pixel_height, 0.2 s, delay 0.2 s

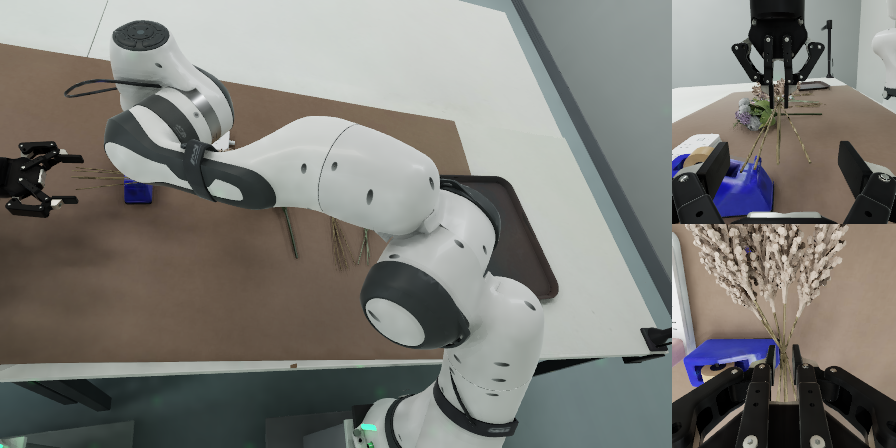R -160 716 500, -1 100 7, 15 7 -99, 20. L -303 722 468, 99 -2 17, 17 8 -98, 88. Camera 851, 23 82 52, 96 -27 0

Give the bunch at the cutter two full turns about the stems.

R163176135500500500480 L082178127498498501460
